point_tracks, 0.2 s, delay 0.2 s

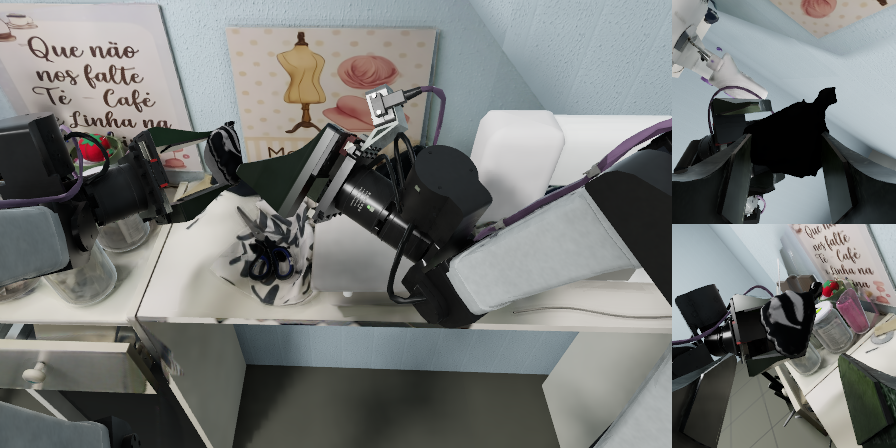R -73 -62 511, -80 -57 21, 32 -10 94, 87. L -141 -75 536, 74 -37 56, -31 -93 -20, 54. Camera 558, -1 -70 -71
0: (356.6, 229.7, 0.485)
1: (247.6, 169.3, 0.461)
2: (291.2, 170.3, 0.561)
10: (115.5, 194.1, 0.468)
11: (206.3, 130.7, 0.528)
12: (228.8, 190.0, 0.543)

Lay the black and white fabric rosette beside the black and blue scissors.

0: (355.5, 227.1, 0.484)
1: (246.4, 165.5, 0.456)
2: (289.5, 166.4, 0.557)
10: (113.5, 192.7, 0.462)
11: (213.0, 145.3, 0.524)
12: (223.1, 172.7, 0.531)
